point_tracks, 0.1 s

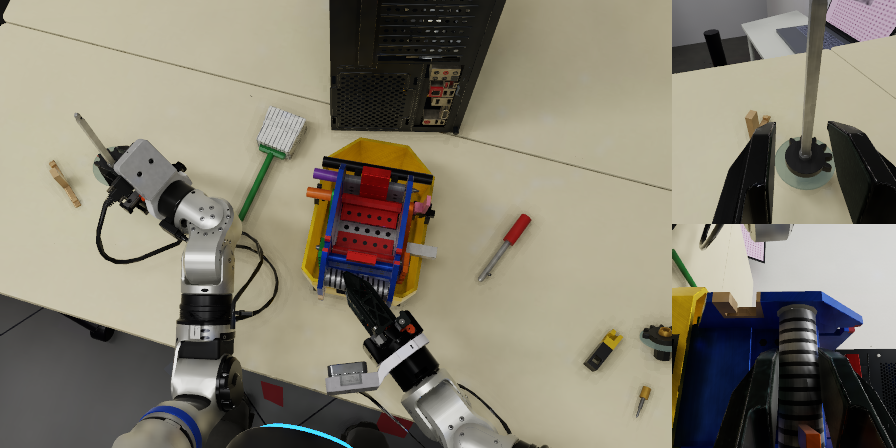R 16 66 795, -59 -77 25, 0 -31 -95, 21. L -282 -79 904, -80 -46 38, 58 -77 29, 30. Camera 942, 0 -32 -95
0: (416.3, 371.3, 0.766)
1: (350.1, 287.2, 0.815)
2: (350.9, 278.9, 0.776)
10: (182.7, 204.4, 0.859)
11: (127.7, 147.2, 0.911)
12: (101.6, 176.3, 0.897)

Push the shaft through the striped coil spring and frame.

0: (416.4, 371.3, 0.766)
1: (350.3, 285.2, 0.805)
2: (350.7, 281.2, 0.786)
10: (187.7, 200.2, 0.857)
11: (133.0, 140.9, 0.907)
12: (106.3, 170.1, 0.893)
